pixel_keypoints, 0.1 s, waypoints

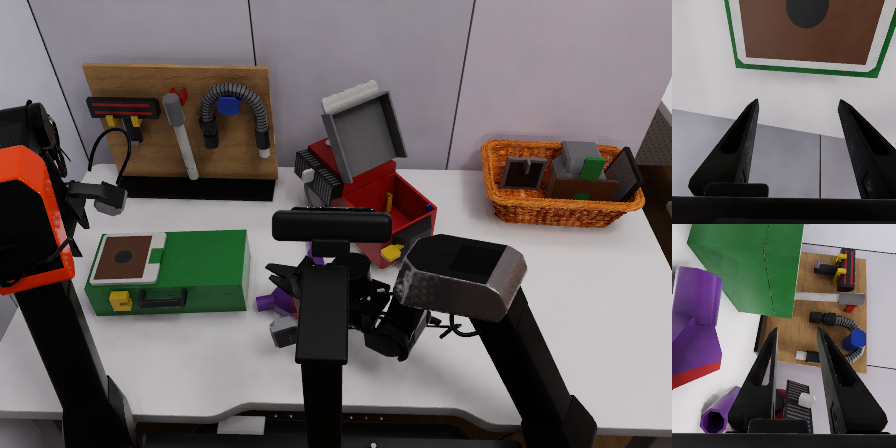R -102 81 1013, -83 -31 46, -14 -69 -71, 27. L -435 24 995, 6 58 81, 4 81 -58, 56. Camera 859, 0 -70 -71

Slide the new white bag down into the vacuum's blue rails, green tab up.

R499609500444584502438556498 L222465539248565520259512530
